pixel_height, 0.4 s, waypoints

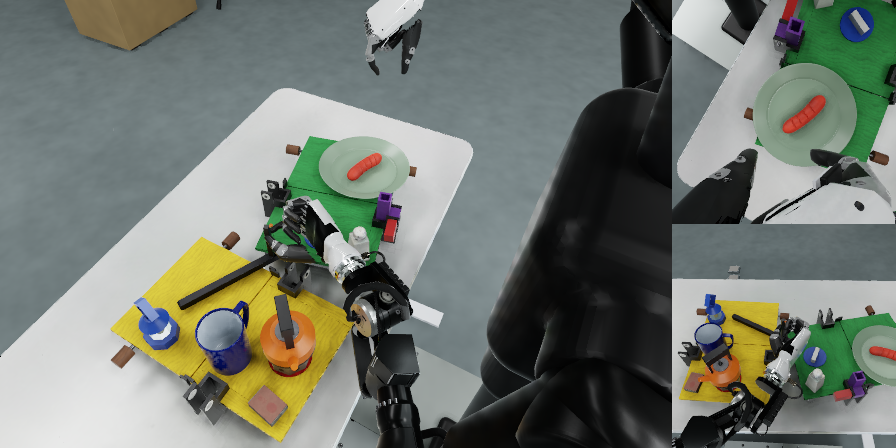R 99 448 741, 1 97 -26, -100 0 -6, 40, tips -17 115 200, -17 170 214, -29 117 165, -49 121 160, -70 124 156. L -120 609 486, -95 26 17, 18 1 98, 9, tips 20 114 205, 22 155 208, 30 114 157, 51 119 153, 72 124 149. Camera 697, 0 77 64, 100 0 0

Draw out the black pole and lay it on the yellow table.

R390092221503510498504t500500500i500500500 L270233092499500501530t499491501i499511501
